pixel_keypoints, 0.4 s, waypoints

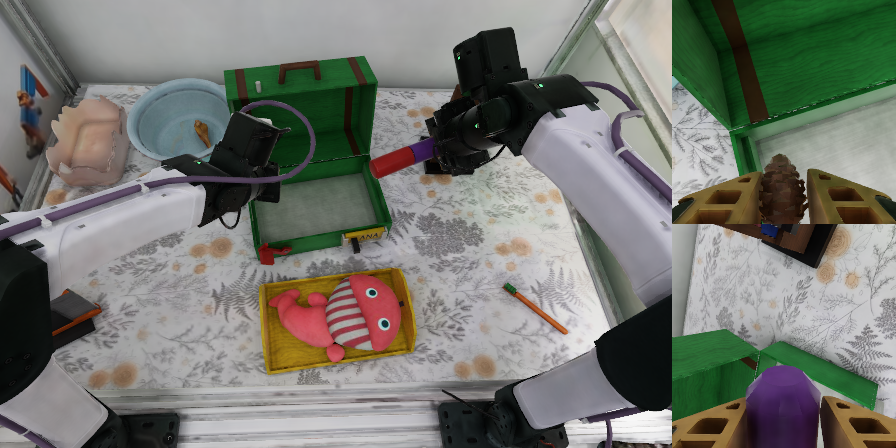R 172 -131 637, -11 -5 99, 35 93 8, 33. L -140 -90 707, 1 -22 97, 99 10 1, 21. Camera 702, 6 -48 -88

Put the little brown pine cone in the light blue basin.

R637361500601373503606390498 L357402427387404443366403439
